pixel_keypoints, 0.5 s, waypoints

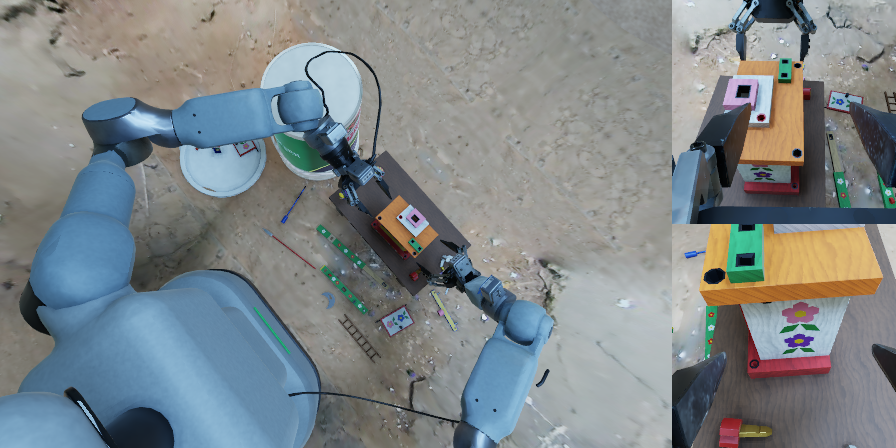R 259 78 960, -51 -46 73, 74 -67 9, 92. L 106 -44 836, 61 67 42, -70 71 -11, 63. Camera 1205, 0 -14 -99

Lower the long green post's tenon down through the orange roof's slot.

R625577497575562495606518496 L484431517503503516528464517
